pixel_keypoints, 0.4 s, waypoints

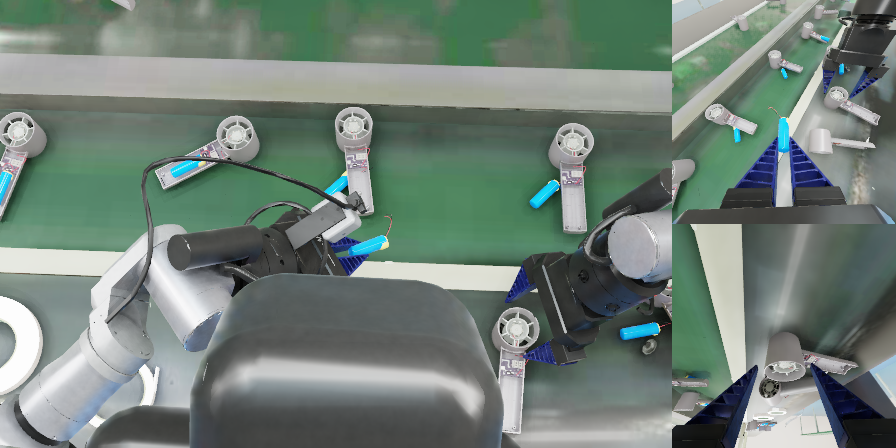R 247 137 1114, -32 41 85, 24 91 -34, 76. L 29 34 1047, 68 -12 72, 48 82 -32, 16. Camera 1143, 0 -36 -93

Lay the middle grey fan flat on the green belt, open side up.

R734610508678633498687676515 L453562501526550503518530498
